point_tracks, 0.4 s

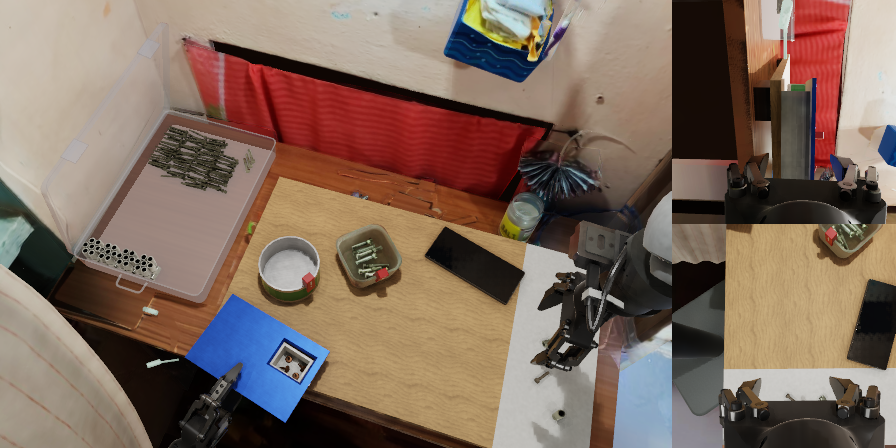R 270 147 741, -16 46 87, 29 -82 49, 79. L -144 230 844, 53 -73 43, 0 -51 -86, 71. Camera 896, 0 -51 -86
0: (589.5, 304.3, 0.636)
1: (534.4, 369.7, 0.717)
2: (543.1, 301.2, 0.765)
10: (190.3, 446.6, 0.792)
11: (236.5, 366.7, 0.804)
12: (245.4, 383.0, 0.883)

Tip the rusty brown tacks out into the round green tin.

0: (589.3, 304.3, 0.636)
1: (534.3, 370.0, 0.716)
2: (542.9, 300.8, 0.765)
10: (193.6, 447.0, 0.794)
11: (239.7, 367.5, 0.808)
12: (247.9, 383.2, 0.883)
